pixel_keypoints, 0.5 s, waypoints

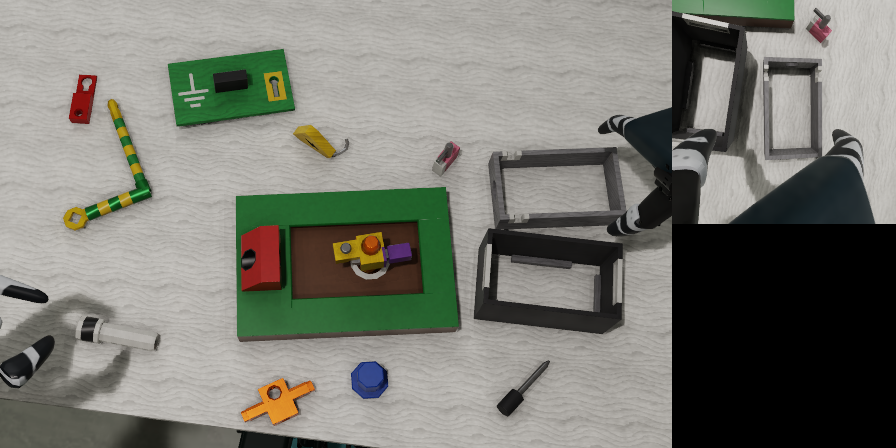R 281 -54 917, -31 18 93, -3 -98 18, 90, tips -3 32 200, 4 135 199, -12 80 139, -35 88 135, -57 99 133. L -261 85 801, 93 -10 35, -30 -74 61, 39, tips -16 76 182, -7 168 173, 5 111 123, 28 117 119, 51 127 115. Camera 1006, 0 -33 -94

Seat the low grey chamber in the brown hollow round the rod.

R829336555774477544754326552t500500500i500499500 L102669499206599502213686498t500500500i500499500
